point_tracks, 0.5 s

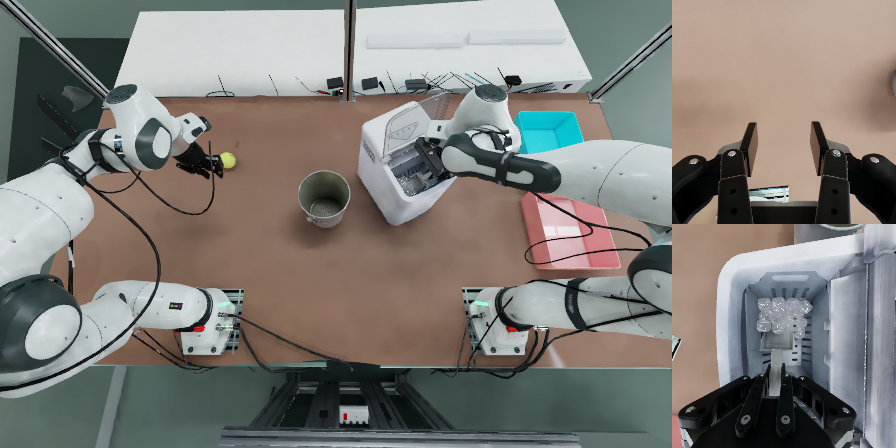R 328 -173 941, -7 35 93, -44 -85 29, 19. L -405 -162 899, 14 32 94, 99 -4 -13, 45. Camera 1066, -1 -32 -95
0: (446.0, 153.5, 0.829)
1: (433.7, 178.6, 0.935)
2: (427.6, 169.8, 0.946)
10: (190.7, 154.8, 0.787)
11: (223.0, 174.5, 0.895)
12: (204.8, 175.7, 0.903)

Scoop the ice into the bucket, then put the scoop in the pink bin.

0: (456.1, 148.6, 0.824)
1: (433.3, 174.6, 0.922)
2: (430.1, 169.8, 0.928)
10: (190.8, 154.7, 0.787)
11: (223.0, 174.4, 0.895)
12: (205.0, 175.7, 0.903)
